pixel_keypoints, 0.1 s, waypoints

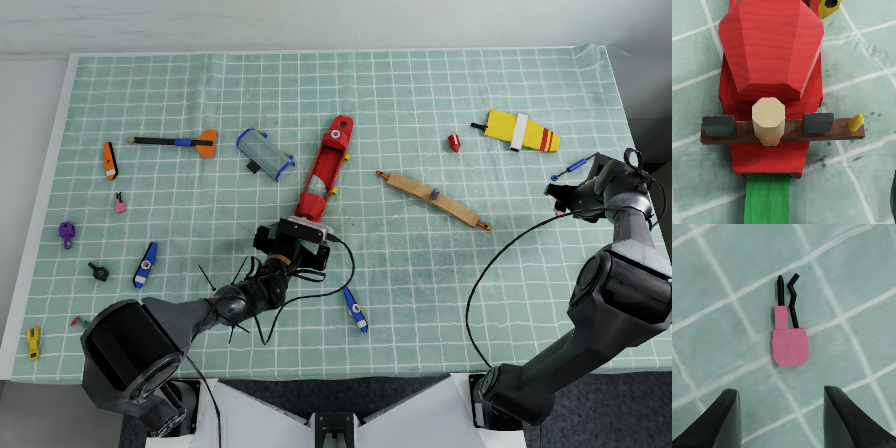R 487 -32 944, 10 16 98, 91 38 -16, 34. L -74 26 937, 22 -39 89, 95 31 -10, 97. Camera 928, 0 -36 -93

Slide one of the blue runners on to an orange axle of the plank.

R758457505720466504745481505 L446558499491531499439506500
